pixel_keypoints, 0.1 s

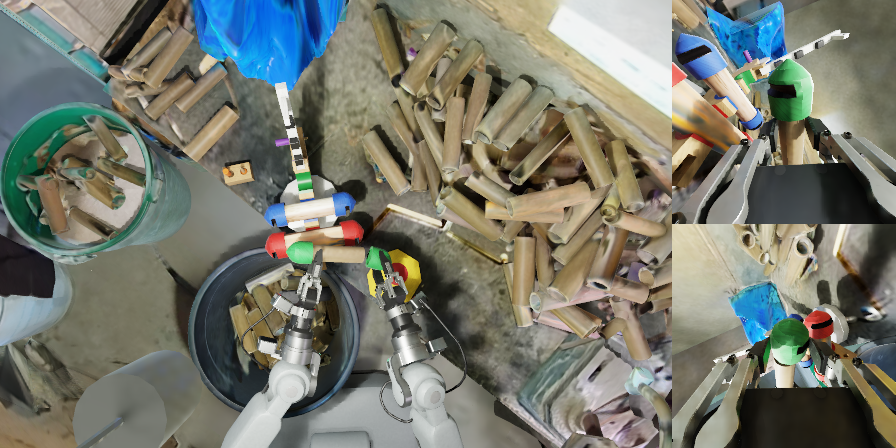R 98 84 1090, -32 -86 40, -25 48 84, 52. L -40 67 1053, 24 -97 4, 24 2 -97, 34. Camera 1321, 0 -8 -100

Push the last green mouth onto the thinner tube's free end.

R553625489536549506533557474 L470620500483544516481543485
